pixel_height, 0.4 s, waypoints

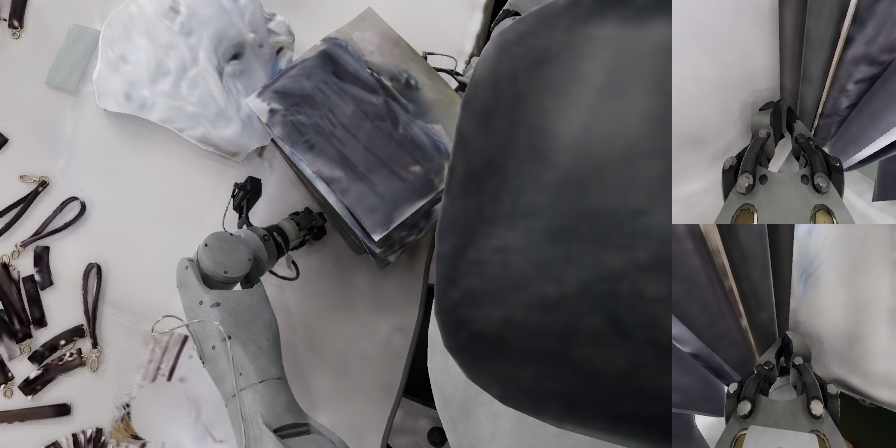R 154 920 348, -58 68 -45, 53 74 42, 0. L -30 919 211, 59 67 46, 53 -75 41, 0. Camera 944, 0 98 21, 100 0 0

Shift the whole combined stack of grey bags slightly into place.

R415151015500500500500 L323219014500500500500
